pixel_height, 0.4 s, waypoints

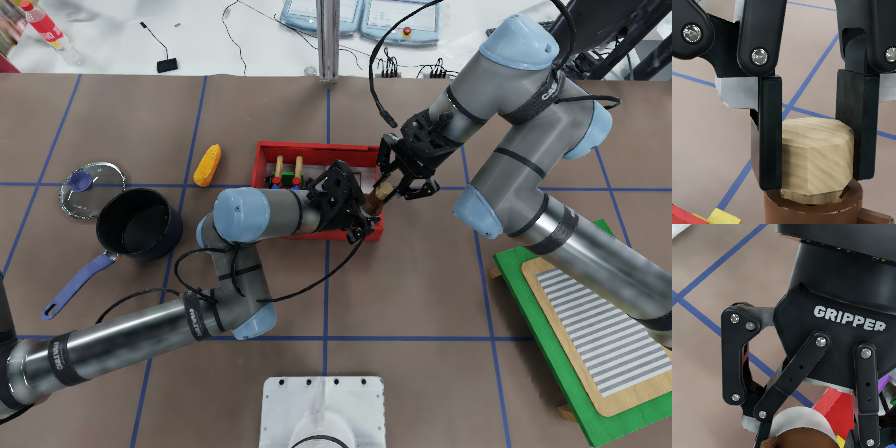R 103 547 282, -41 89 -18, -60 -12 79, 30. L 77 613 270, 69 65 32, 41 1 -91, 54. Camera 788, 1 93 36, 100 -1 0

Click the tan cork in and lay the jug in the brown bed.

R386191237500500500470 L368209175500500500460
